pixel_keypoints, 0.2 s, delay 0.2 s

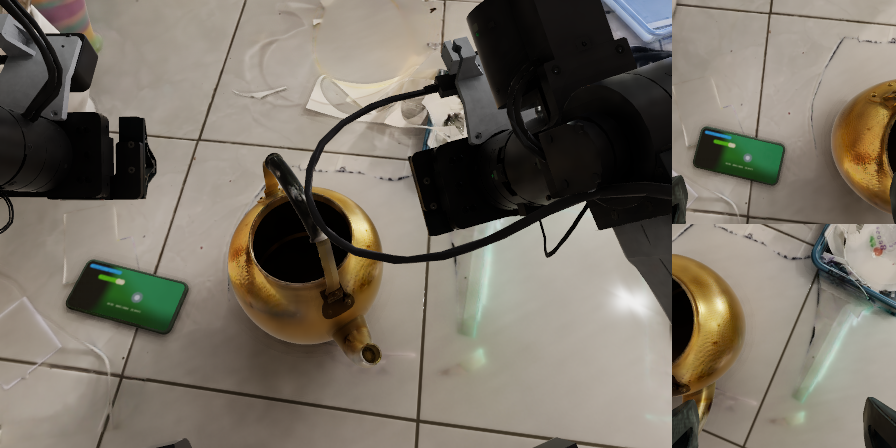R 122 -37 472, -9 2 100, 96 -26 9, 82. L -227 -55 481, 4 -3 100, 100 0 -4, 98. Camera 700, -3 -47 -88

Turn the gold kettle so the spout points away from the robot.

R619417490525459492621411492
